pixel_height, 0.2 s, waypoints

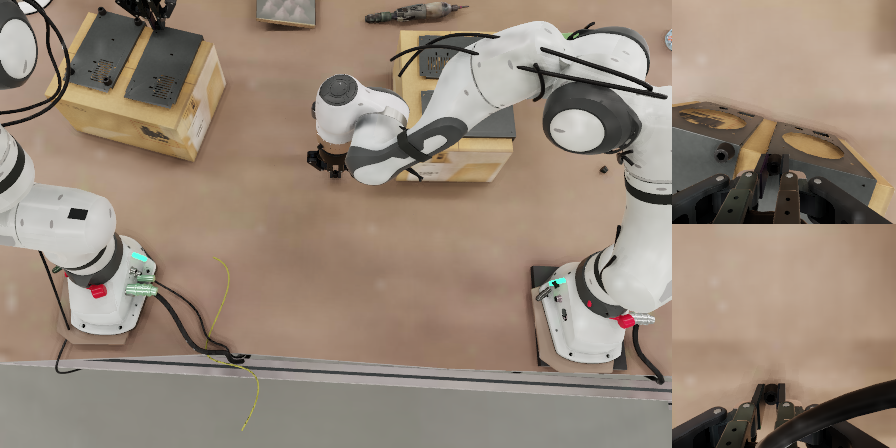R 11 1186 544, 0 100 0, 100 0 -3, 16. L -400 1017 841, 1 100 0, 100 -1 -3, 16. Camera 1205, 1 94 33, 100 -1 0

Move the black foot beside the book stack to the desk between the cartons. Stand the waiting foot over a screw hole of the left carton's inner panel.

R336172020500501500485 L157024189499501501484
